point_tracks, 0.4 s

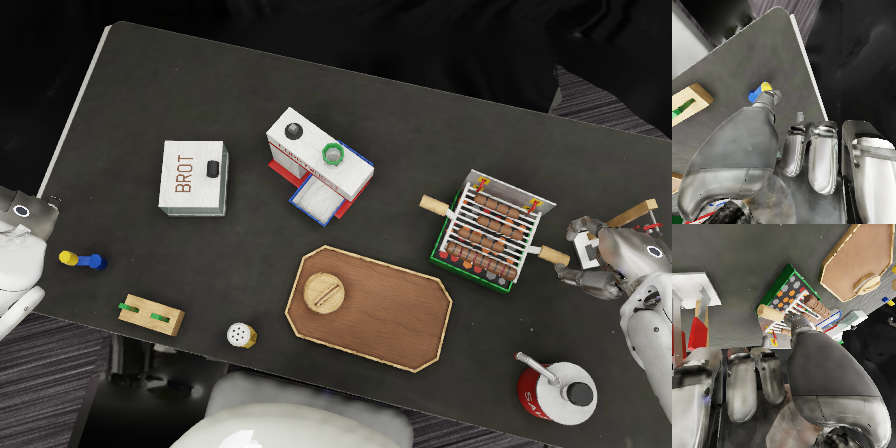R 363 47 852, -31 11 95, -43 87 -24, 42, tips -45 -75 202, -41 -125 201, -17 -80 100, 3 -81 93, 21 -87 83. L -481 15 877, -46 20 86, 1 -97 23, 45, tips -39 76 200, -37 131 200, -12 80 100, 7 81 93, 26 87 83. Camera 972, 0 -26 -96
0: (630.8, 249.0, 0.739)
1: (574.4, 236.4, 0.859)
2: (561.4, 271.4, 0.845)
3: (-0.045, -0.075, 0.202)
4: (-0.041, -0.125, 0.201)
5: (-0.017, -0.080, 0.100)
6: (0.003, -0.081, 0.093)
7: (0.021, -0.087, 0.083)
10: (36.8, 217.1, 0.774)
11: (40.4, 213.6, 0.885)
12: (34.9, 252.9, 0.870)
13: (-0.039, 0.076, 0.200)
14: (-0.037, 0.131, 0.200)
15: (-0.012, 0.080, 0.100)
16: (0.007, 0.081, 0.093)
17: (0.026, 0.087, 0.083)

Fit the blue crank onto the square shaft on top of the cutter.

0: (631.0, 248.8, 0.738)
1: (574.6, 235.7, 0.860)
2: (561.3, 271.9, 0.844)
3: (-0.044, -0.076, 0.201)
10: (59.7, 230.9, 0.803)
11: (66.3, 226.3, 0.918)
12: (60.4, 266.0, 0.901)
13: (-0.039, 0.077, 0.200)
14: (-0.037, 0.130, 0.200)
16: (0.008, 0.081, 0.094)
